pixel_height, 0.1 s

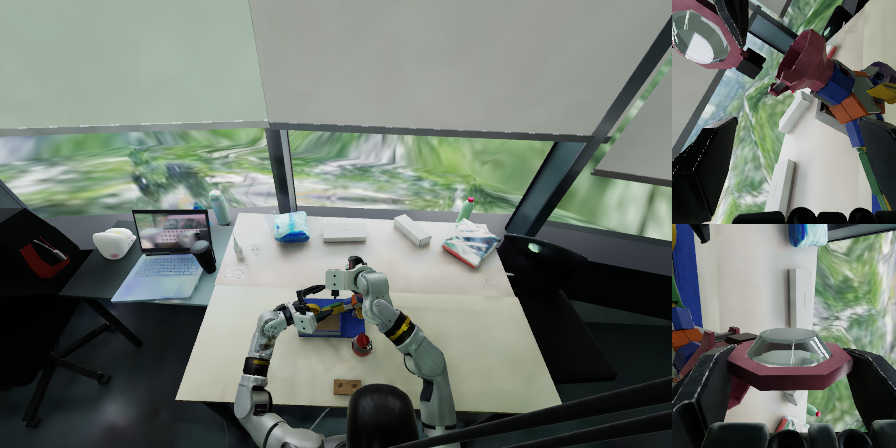R 47 677 482, -24 66 72, 0 -74 68, 60. L -20 755 441, 88 6 48, 21 84 -49, 69. Camera 1016, 0 71 70, 100 0 0

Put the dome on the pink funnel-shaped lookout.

R352273333500500500460 L328300261500500500501
